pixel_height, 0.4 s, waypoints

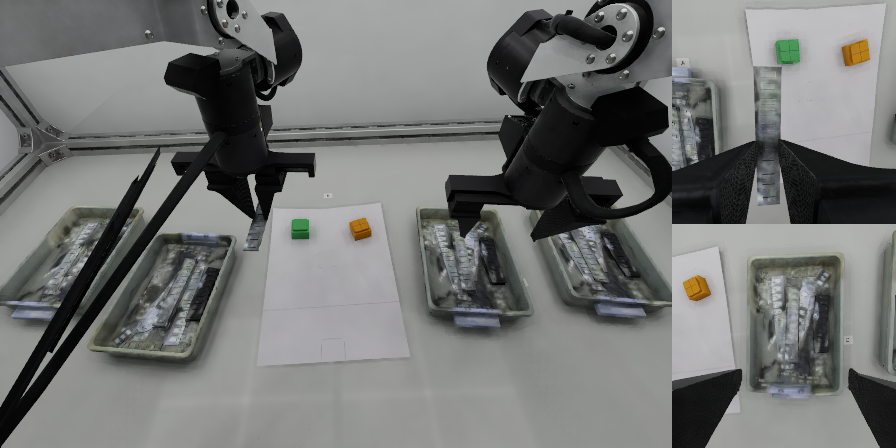R 197 309 273, 1 99 17, 100 0 -8, 88. L -112 310 315, 0 100 0, 100 0 -5, 19. Camera 456, -2 73 68, 100 3 0

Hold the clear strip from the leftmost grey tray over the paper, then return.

R500231148500500500501 L277206158501500499488
